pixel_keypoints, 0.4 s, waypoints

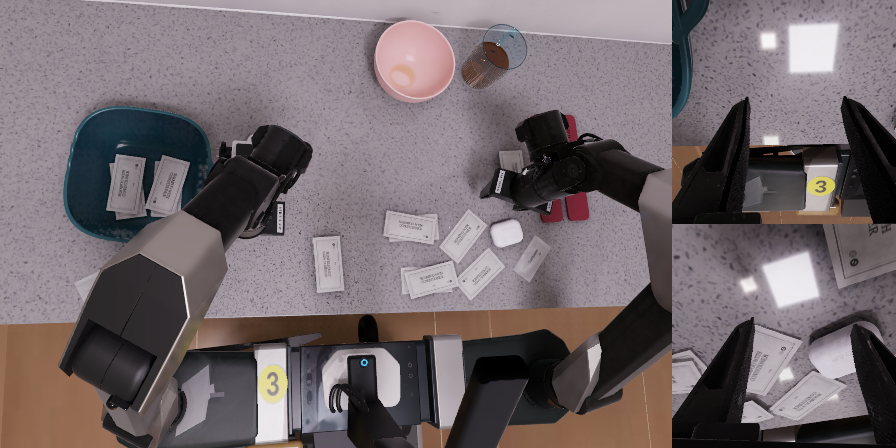R 296 -43 891, -18 14 97, 94 31 12, 59. L -137 1 751, -20 14 97, 98 2 19, 58. Camera 857, 18 -14 -97

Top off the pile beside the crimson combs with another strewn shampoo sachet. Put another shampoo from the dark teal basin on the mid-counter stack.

R675491487621487492659528486 L311425480353457484295449482
